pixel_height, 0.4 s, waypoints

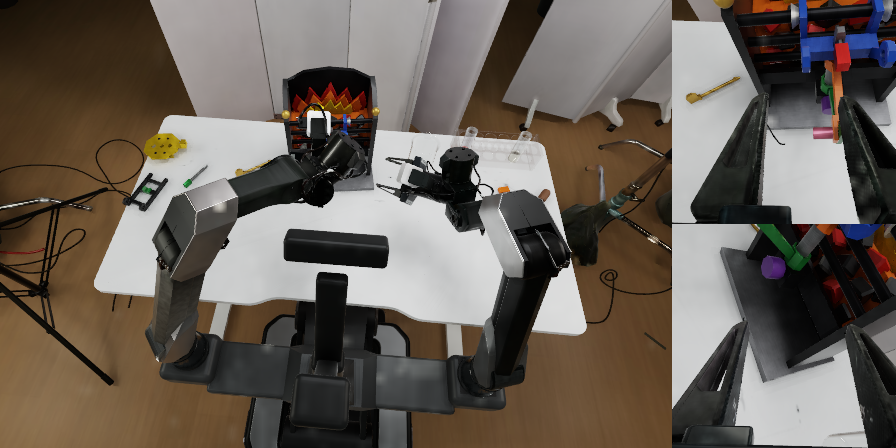R 127 721 555, -80 28 53, 33 -54 78, 58. L -37 629 549, -6 46 88, 100 7 3, 42. Camera 902, 1 87 50, 100 -1 0

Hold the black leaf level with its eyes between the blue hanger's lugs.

R387173181500500500501 L276133256479504506505
